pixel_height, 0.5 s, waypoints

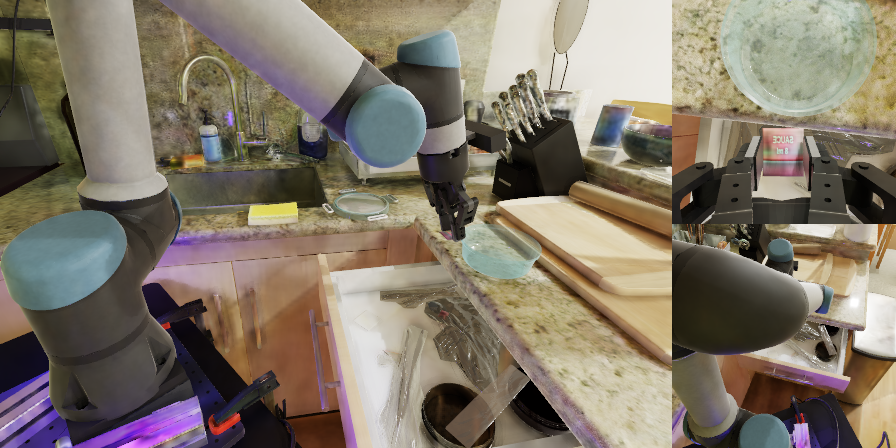R 204 271 516, 29 95 8, 27 0 -96, 28. Camera 513, 0 46 89, 100 0 0

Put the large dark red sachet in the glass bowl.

R514217253500504500472
